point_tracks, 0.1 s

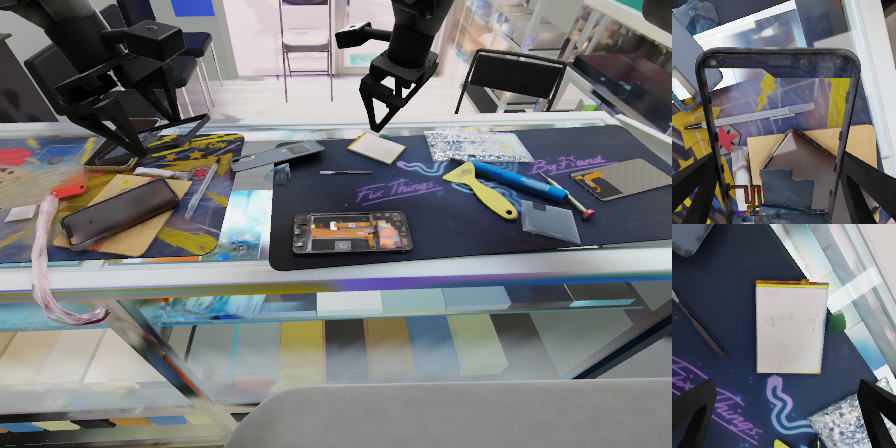R 88 -183 544, -13 59 80, 54 -63 56, 89. L -235 -120 434, 33 71 62, -25 70 -67, 75. Base. Camera 356, 0 -68 -73
0: (412.8, 36.0, 0.448)
1: (373.9, 127.9, 0.513)
2: (403.6, 98.2, 0.574)
10: (81.7, 34.9, 0.359)
11: (132.2, 152.7, 0.402)
12: (176.6, 114.9, 0.465)
base: (0.000, 0.000, 0.000)

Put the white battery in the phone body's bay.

0: (410.1, 44.5, 0.465)
1: (371.1, 131.9, 0.530)
2: (402.4, 103.7, 0.591)
10: (82.0, 35.0, 0.359)
11: (134.0, 151.5, 0.404)
12: (175.6, 115.9, 0.464)
